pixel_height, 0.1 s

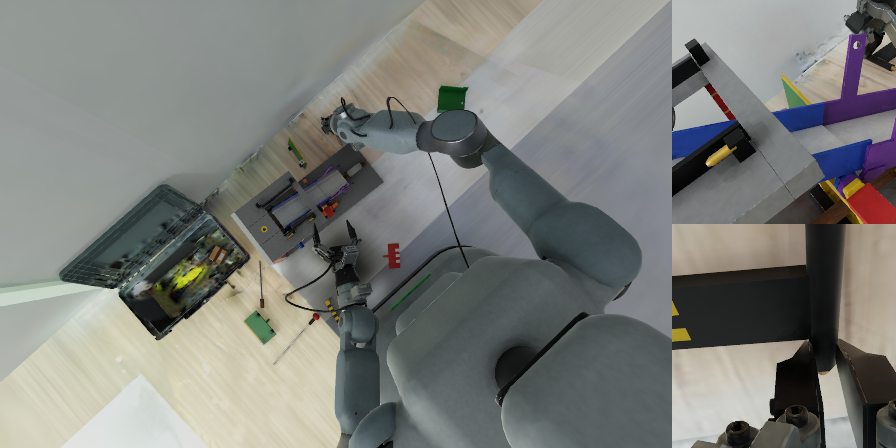R -39 1267 452, -33 87 37, -78 -3 -62, 11. L -13 1019 67, -26 28 93, 91 39 13, 100. Camera 1283, 0 100 6, 100 0 0

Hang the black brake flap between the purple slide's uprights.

R324119043498500503489 L331222264500500500499
